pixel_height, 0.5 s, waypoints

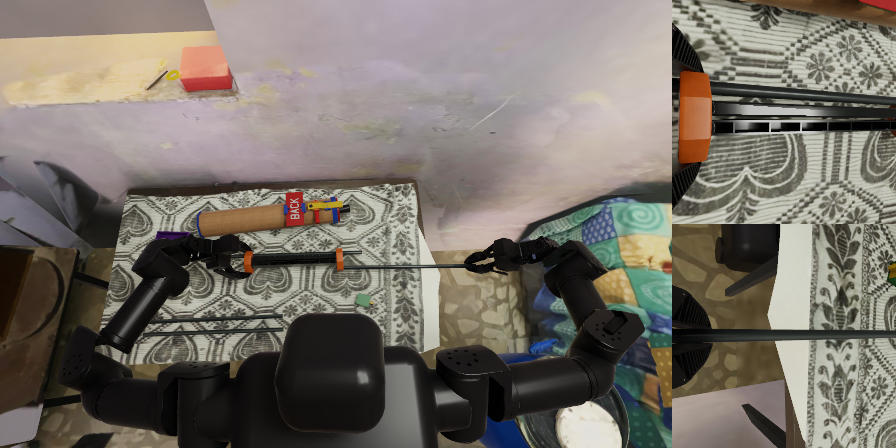R 420 1119 281, -61 79 -1, -2 0 100, 12. L -287 1124 289, 54 84 2, 4 0 -100, 68. Camera 1153, -1 94 35, 100 1 0

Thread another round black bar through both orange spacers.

R470265033500500500488 L254263030501500500483
